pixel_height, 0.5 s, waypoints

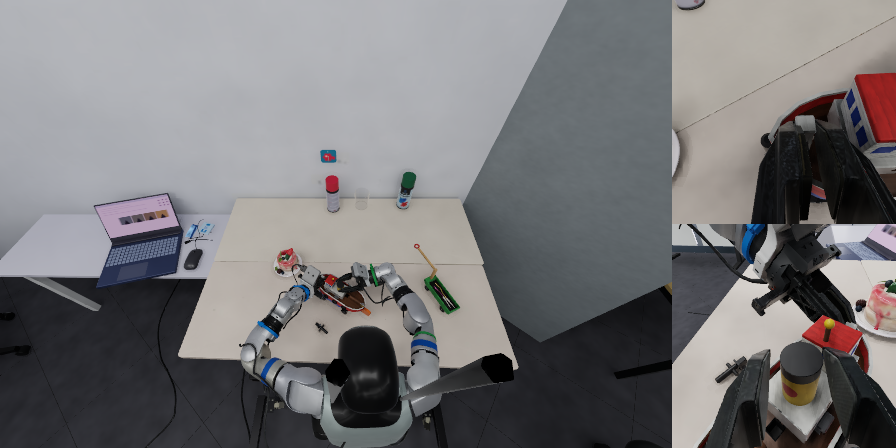R -10 863 410, -95 29 -14, -15 1 99, 35. L -80 894 455, 49 51 71, 82 1 -57, 11. Camera 1008, -2 78 63, 100 3 0

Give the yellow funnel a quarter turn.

R341285144499496499465 L322278114501500500489
